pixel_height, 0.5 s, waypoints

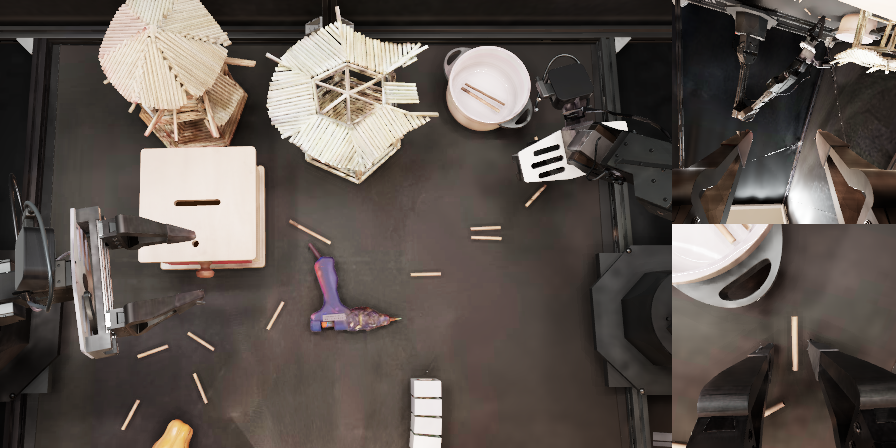R 311 857 248, -9 95 31, 96 -1 29, 25. L -147 627 58, 98 9 19, -20 21 96, 58. Camera 871, 1 99 16, 100 -1 0

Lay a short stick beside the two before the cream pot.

R540151013500501501497 L189265245500500500500
